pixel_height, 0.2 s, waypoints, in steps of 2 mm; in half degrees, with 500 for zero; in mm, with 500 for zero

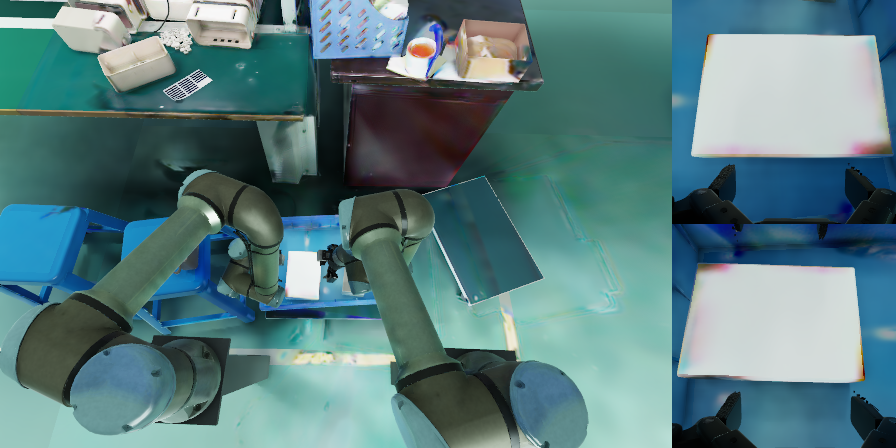R -10 1326 350, -34 94 2, 1 -1 100, 88. L -200 1340 337, 34 94 -1, -3 0 -100, 88. Camera 1522, 2 92 38, 100 -2 0

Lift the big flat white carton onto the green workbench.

R325273091498503500500 L281270091500500500500
